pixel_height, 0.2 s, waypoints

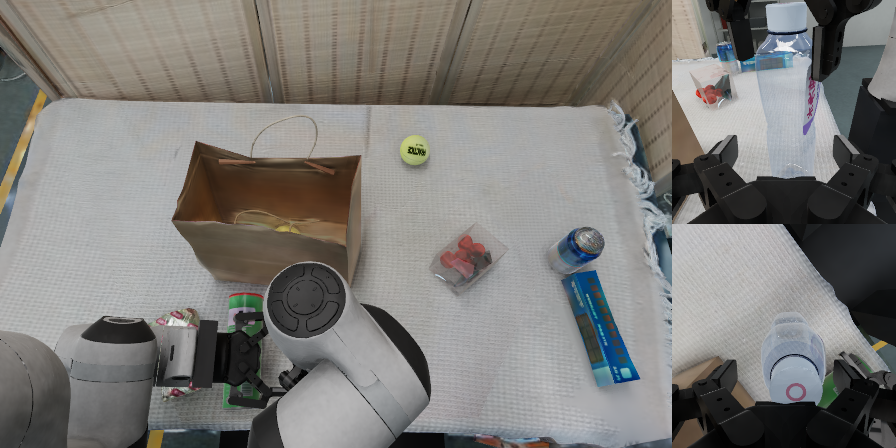R -16 715 92, 2 100 -1, -64 1 -77, 85. L -68 774 88, 94 34 1, -1 5 -100, 85. Camera 906, 1 92 39, 100 -1 0

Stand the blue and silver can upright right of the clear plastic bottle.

R322352203500500500501 L284357139500500500500
